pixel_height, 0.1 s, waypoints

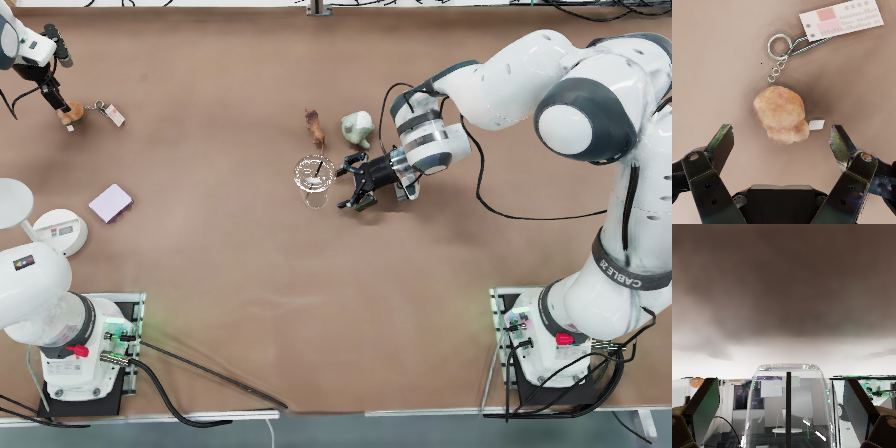R 14 1013 493, -84 52 -14, 16 0 -99, 85. L -719 958 733, 0 100 0, 51 0 -86, 84. Camera 1035, 1 93 37, 100 -1 0

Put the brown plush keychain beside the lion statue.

R336191022500499500500 L064103061499501500501
